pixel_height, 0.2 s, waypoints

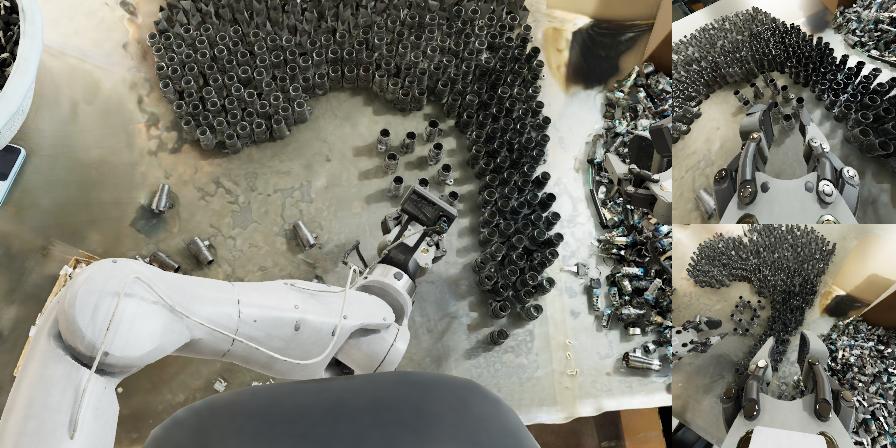R 363 690 315, -40 50 77, 89 0 45, 32. L 141 840 295, 44 35 83, 85 14 -51, 31. Camera 935, 0 95 31, 100 0 0

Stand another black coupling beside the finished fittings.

R622155244500500500499 L427211095502504503501
